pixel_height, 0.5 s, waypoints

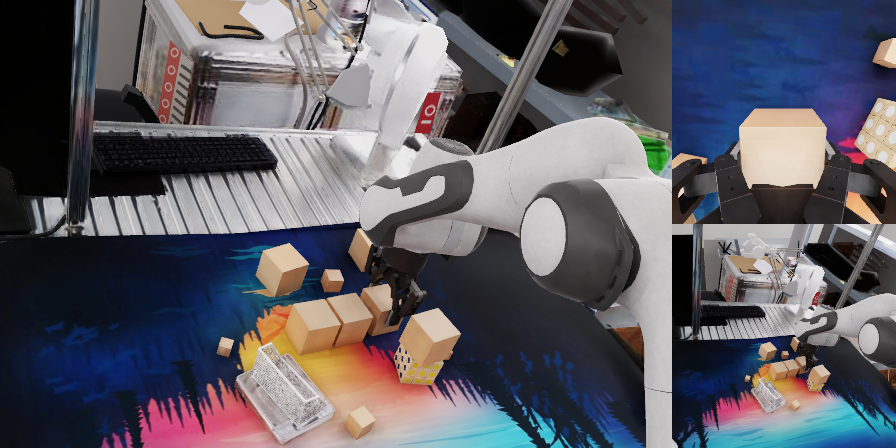R 317 775 887, 1 100 -2, 50 -2 -86, 57. Camera 822, 17 57 80, 96 -29 0

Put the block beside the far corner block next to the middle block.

R383304057502501502460
